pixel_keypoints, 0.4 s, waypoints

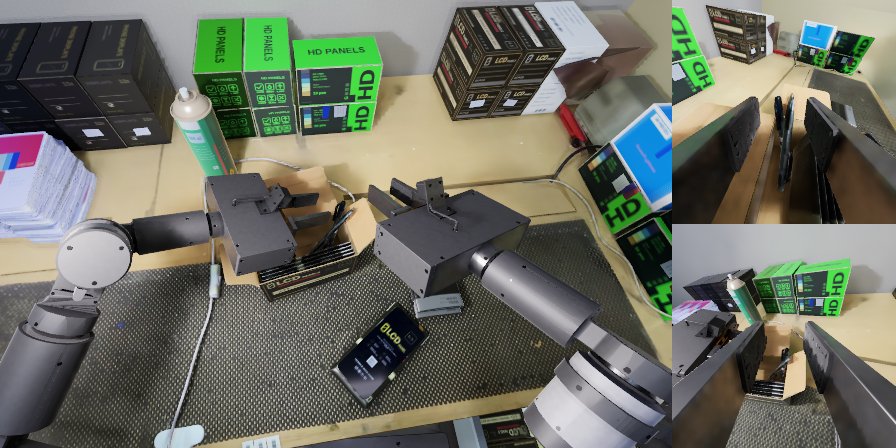R 71 -44 454, -52 -50 69, 85 -29 44, 31. L -33 -26 548, 83 -16 54, 47 73 -50, 36. Camera 630, 4 -46 -89

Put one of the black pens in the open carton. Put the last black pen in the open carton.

R622516474540454480566442477 L399491463479491470465458467
